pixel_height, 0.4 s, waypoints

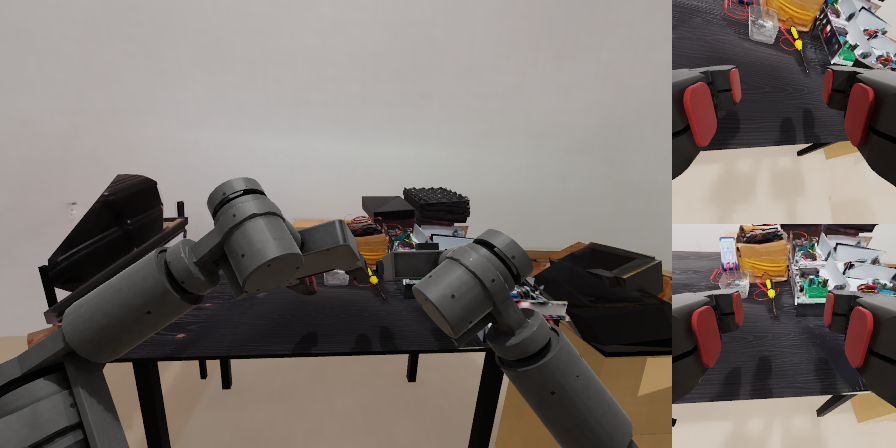R 186 324 721, 2 44 90, 100 -4 0, 106. L 8 341 692, 26 58 77, 95 -29 -10, 106. Base. Camera 518, 1 28 96, 100 -3 0

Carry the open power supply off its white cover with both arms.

R409270194 L336280177 B516488500
